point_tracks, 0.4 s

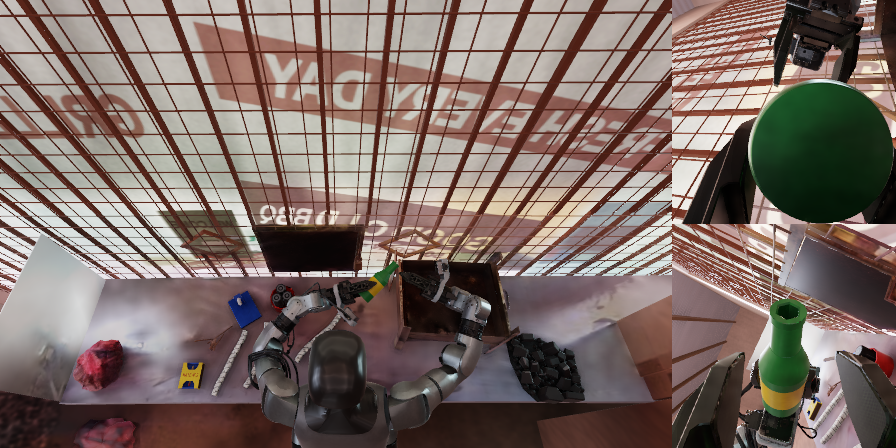R 187 141 986, -90 -43 10, 4 14 99, 49. L 104 168 984, 95 -29 -11, 20 31 93, 43. Camera 1191, -2 -54 -84
0: (444.2, 294.5, 0.975)
1: (405.7, 275.1, 0.952)
2: (402.0, 275.1, 1.021)
10: (332.5, 296.8, 0.997)
11: (375.1, 287.0, 1.013)
12: (372.7, 283.5, 0.955)

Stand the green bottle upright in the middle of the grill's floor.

0: (436.4, 291.5, 0.976)
1: (398.3, 271.5, 0.952)
2: (394.7, 271.8, 1.021)
10: (332.4, 296.7, 0.997)
11: (374.3, 285.8, 0.993)
12: (373.5, 284.7, 0.975)
